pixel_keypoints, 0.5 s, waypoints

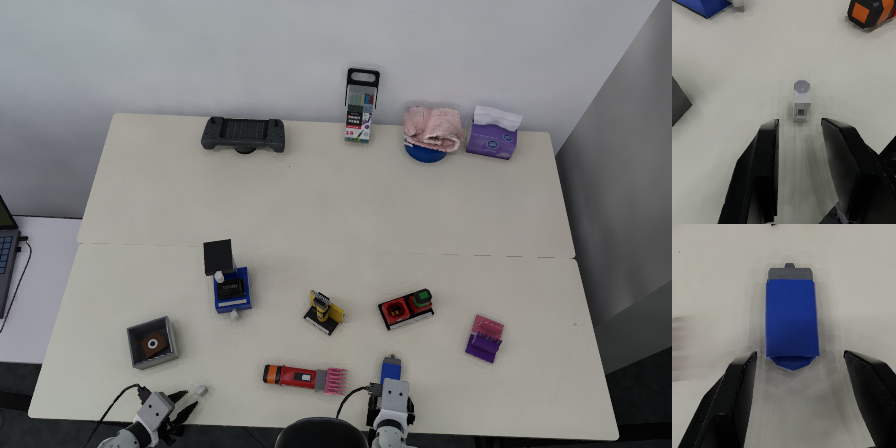R 111 346 1020, 13 -27 95, 99 15 -9, 53. L -296 354 1017, 58 -31 75, 73 61 -31, 25. Camera 1099, 1 -47 -88

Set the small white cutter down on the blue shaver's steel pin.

R552799539534736534572746535 L301819500361776499345749501
